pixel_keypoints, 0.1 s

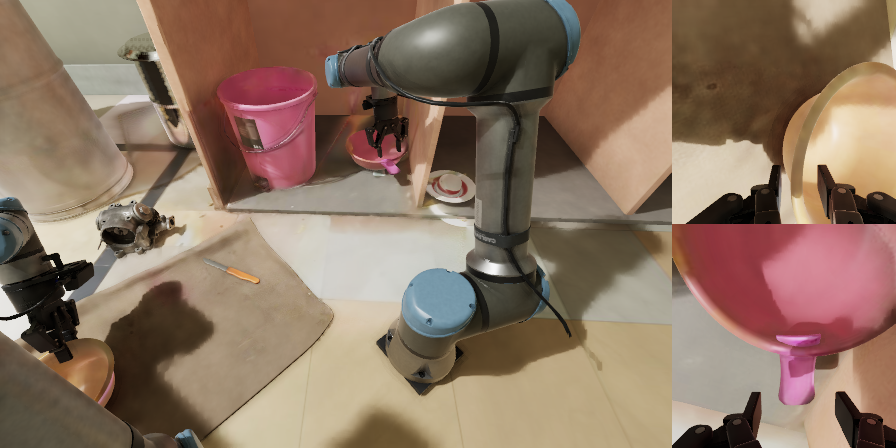R 177 -237 1015, 18 82 54, 93 -31 17, 64. L -554 263 638, 22 94 27, 30 21 -93, 33. Camera 692, -3 -69 -72

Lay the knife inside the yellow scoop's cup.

R550338500541399499565387501 L202596488222684483237661493
